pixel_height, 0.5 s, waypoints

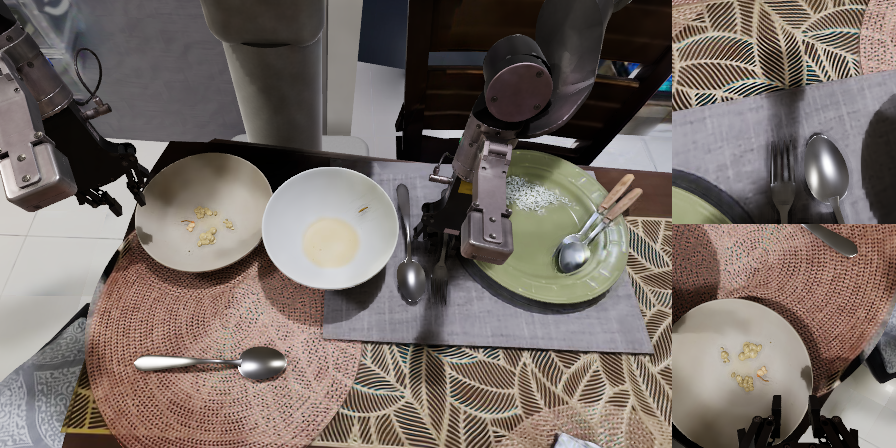R -255 433 254, 20 95 -23, -89 8 -44, 24. L 170 524 235, -7 95 -32, -98 -1 21, 23. Camera 552, 2 89 46, 100 -3 0

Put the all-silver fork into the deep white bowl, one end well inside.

R125199119500500500499 L443247027500500500477
